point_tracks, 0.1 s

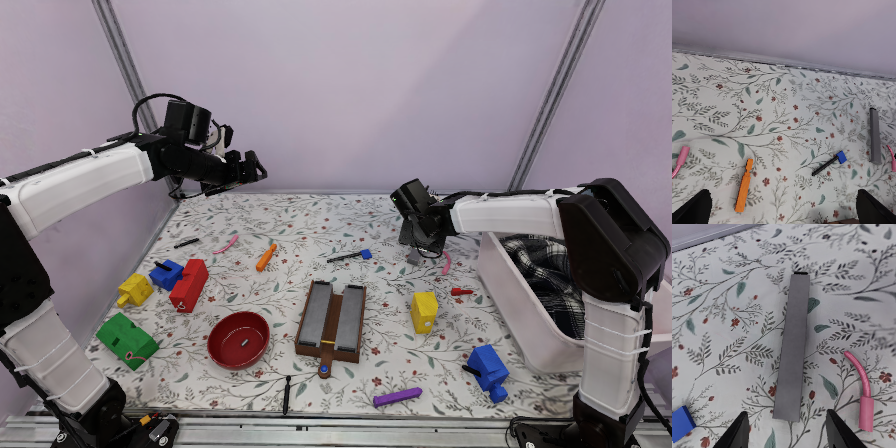R 216 35 815, 18 14 97, 95 25 -21, 52. L -206 -103 728, 40 5 91, 90 -20 -39, 95. Camera 649, -1 -77 -64
0: (424.5, 232.2, 0.698)
1: (406.3, 234.0, 0.823)
2: (434.3, 241.2, 0.807)
10: (205.4, 168.3, 0.619)
11: (266.6, 172.5, 0.706)
12: (227.0, 185.4, 0.750)

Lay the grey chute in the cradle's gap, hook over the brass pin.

0: (421.3, 232.0, 0.712)
1: (409.5, 233.3, 0.837)
2: (436.5, 241.6, 0.815)
